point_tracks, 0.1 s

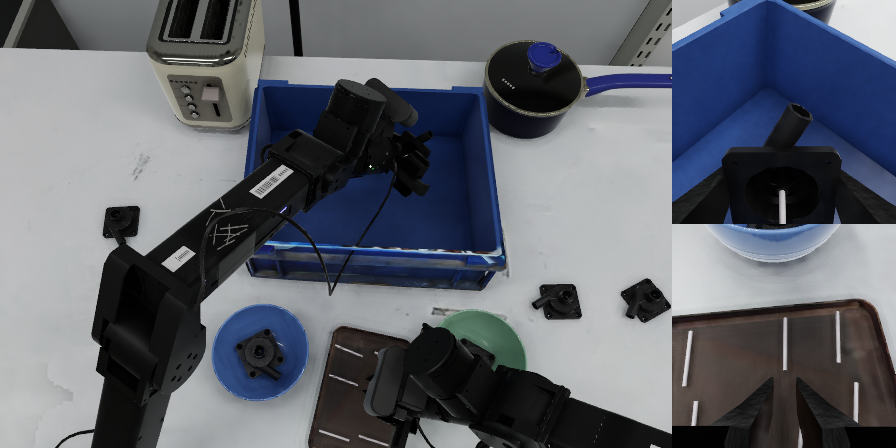R 50 220 720, -59 16 79, 33 -85 42, 15. L 111 -106 793, 65 -13 75, 62 66 -43, 54. Camera 776, 0 -44 -90
0: (439.6, 395.6, 0.626)
1: (369.5, 399.7, 0.713)
2: (377.2, 374.7, 0.728)
10: (360.7, 155.1, 0.703)
11: (427.7, 167.8, 0.777)
12: (394.2, 137.9, 0.809)

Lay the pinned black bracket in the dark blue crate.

0: (438.6, 395.1, 0.624)
1: (368.3, 398.7, 0.712)
2: (376.2, 373.9, 0.727)
10: (372.0, 154.3, 0.727)
11: (419.6, 156.7, 0.818)
12: (403.5, 145.2, 0.831)
